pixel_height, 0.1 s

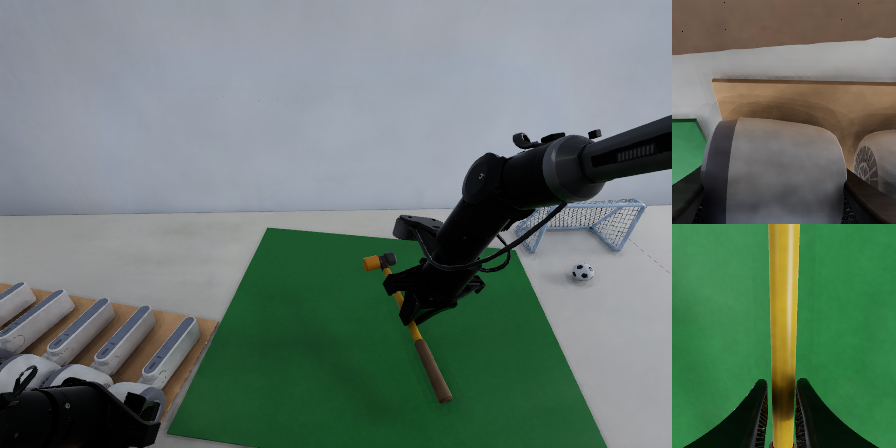R 120 403 327, -34 94 1, 89 32 32, 13. L -250 434 202, 13 84 52, -97 1 23, 51. Camera 470, 1 59 81, 100 -2 0

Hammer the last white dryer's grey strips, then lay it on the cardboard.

R406327051485503502487 L128400041502499501496
